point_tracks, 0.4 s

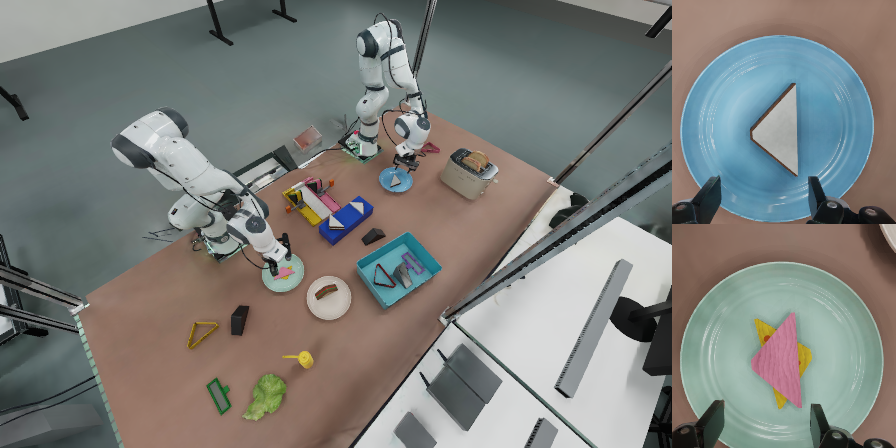R -279 196 1213, 0 55 83, 27 80 -53, 65. L 386 -315 1544, -6 45 89, -93 -35 11, 65. Camera 1204, 0 -55 -83
0: (269.8, 254.6, 1.113)
1: (273.9, 258.6, 1.235)
2: (276.5, 274.9, 1.190)
10: (408.3, 156.2, 1.437)
11: (395.1, 167.7, 1.548)
12: (408.9, 172.5, 1.539)

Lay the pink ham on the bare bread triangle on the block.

0: (277.7, 258.2, 1.155)
1: (279.7, 261.7, 1.276)
2: (284.5, 277.1, 1.234)
10: (408.2, 156.3, 1.437)
11: (395.0, 167.8, 1.548)
12: (408.9, 172.5, 1.539)
